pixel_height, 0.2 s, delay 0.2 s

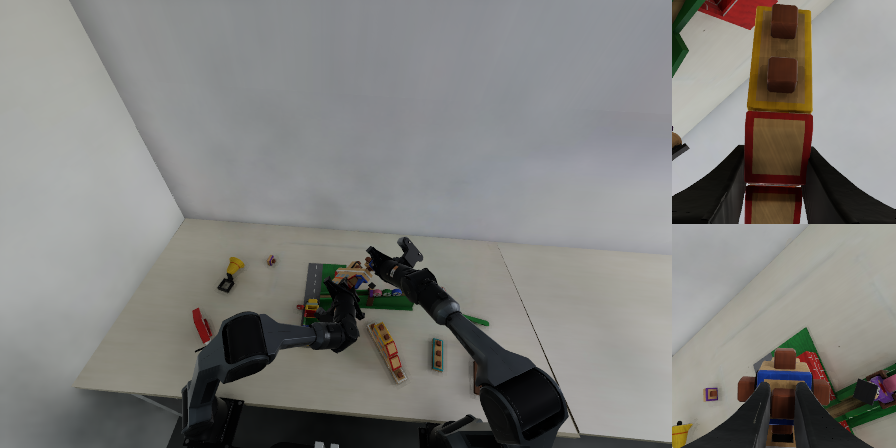R 150 665 472, -24 67 70, 67 64 -38, 13. L 62 745 448, 17 38 91, -67 -63 39, 31. Camera 906, 2 72 69, 100 -3 0

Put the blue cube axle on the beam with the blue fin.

R377266239500500500487 L347285161500500500469
